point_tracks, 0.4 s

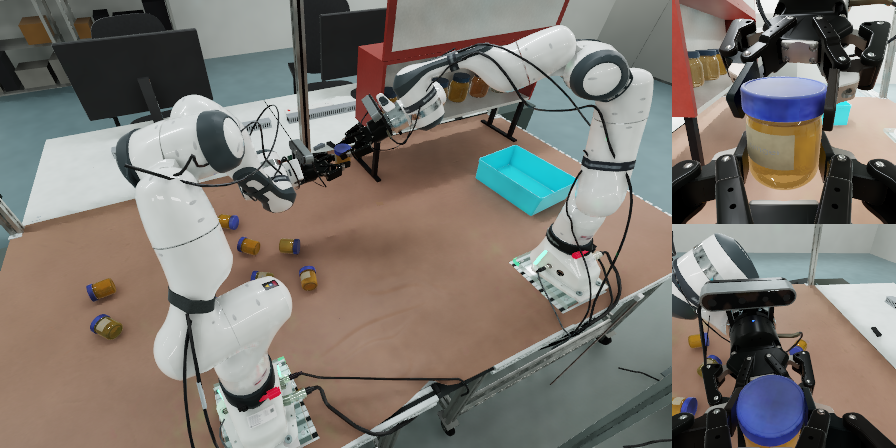R 16 -237 1147, -86 47 20, -22 -69 68, 56. L 26 -213 1174, 89 -31 34, 46 61 -65, 53. Camera 950, 1 -73 -69
0: (373.1, 132.3, 1.122)
1: (343.5, 158.1, 1.121)
2: (338.2, 145.3, 1.173)
10: (311.1, 169.6, 1.134)
11: (349.0, 165.9, 1.151)
12: (338.8, 155.1, 1.198)

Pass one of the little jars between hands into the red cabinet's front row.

0: (373.8, 131.9, 1.122)
1: (342.8, 154.1, 1.134)
2: (340.3, 148.2, 1.158)
10: (311.3, 169.6, 1.134)
11: (346.3, 162.7, 1.164)
12: (341.8, 158.1, 1.185)
